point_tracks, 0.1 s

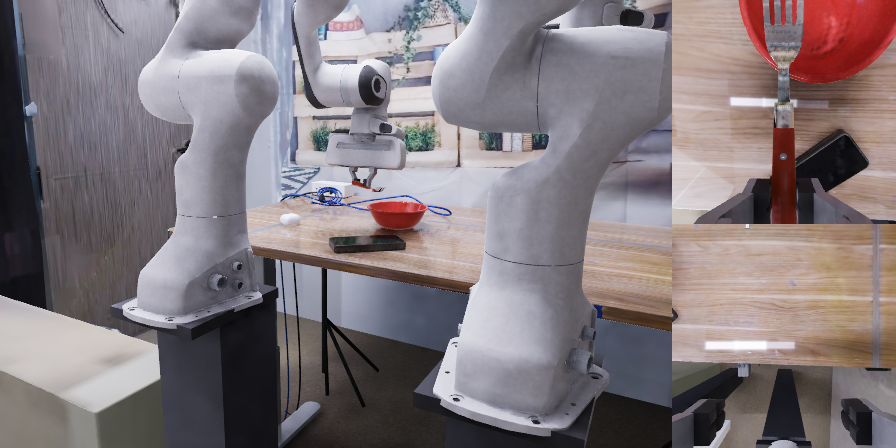R 399 -194 883, 0 97 24, 87 12 -47, 78. L 62 -102 1312, -12 99 -1, 89 10 -45, 15. Camera 319, 0 -98 -21
0: (589.7, 26.5, 0.854)
1: (549.5, 104.1, 0.906)
2: (614.9, 104.9, 0.860)
10: (367.7, 132.8, 1.314)
11: (368.3, 182.4, 1.304)
12: (355.1, 181.4, 1.320)

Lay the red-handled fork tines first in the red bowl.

0: (589.7, 26.5, 0.854)
1: (549.5, 104.1, 0.906)
2: (615.0, 104.9, 0.860)
10: (380.7, 132.1, 1.323)
11: (378.1, 180.8, 1.312)
12: (370.4, 180.3, 1.320)
